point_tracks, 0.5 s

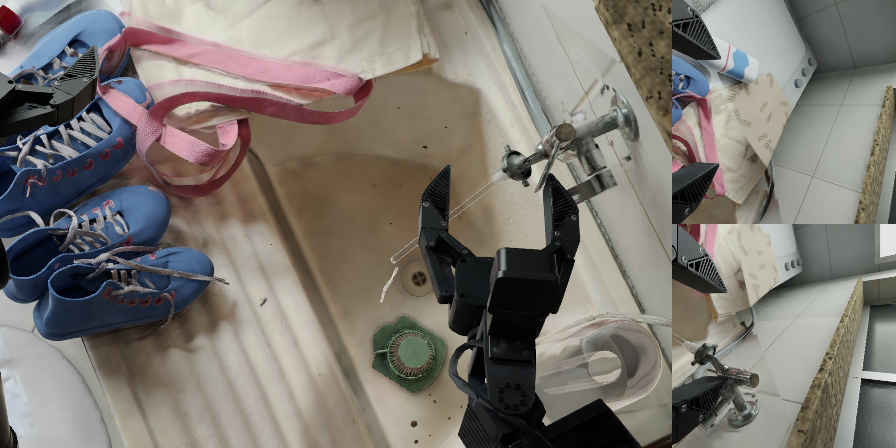R 149 -46 941, 8 -81 58, 100 9 -2, 88. L -263 -183 942, 35 -60 72, 90 42 -9, 103. Camera 1438, 0 -18 -98
0: (498.5, 283.6, 0.872)
1: (438.7, 168.7, 0.942)
2: (555.5, 179.0, 0.940)
10: (-27.5, 91.2, 0.856)
11: (109.9, 52.7, 0.937)
12: (-7.0, -1.2, 0.948)

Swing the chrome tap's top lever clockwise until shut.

0: (483.7, 271.5, 0.873)
1: (425.0, 157.6, 0.943)
2: (542.0, 167.8, 0.942)
